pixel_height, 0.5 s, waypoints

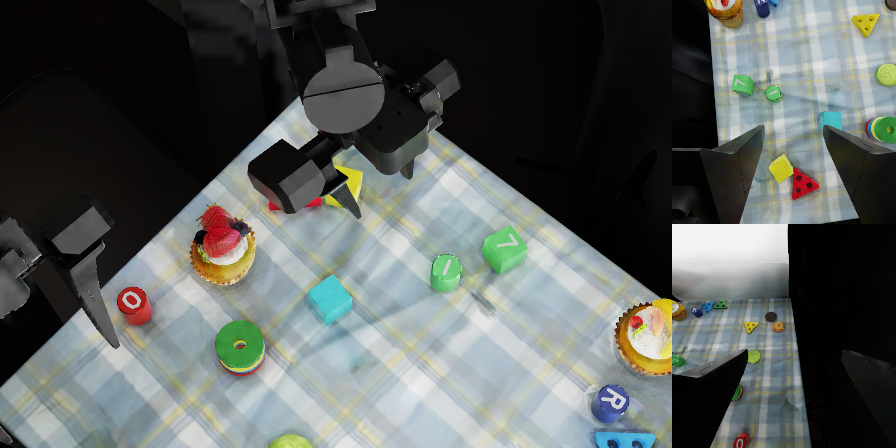R -187 655 209, 54 66 -52, -71 1 -71, 86. L 37 788 425, 30 90 -31, -76 3 -64, 54. Camera 921, 0 90 44, 100 0 0

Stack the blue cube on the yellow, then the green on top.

L323285057512504511501
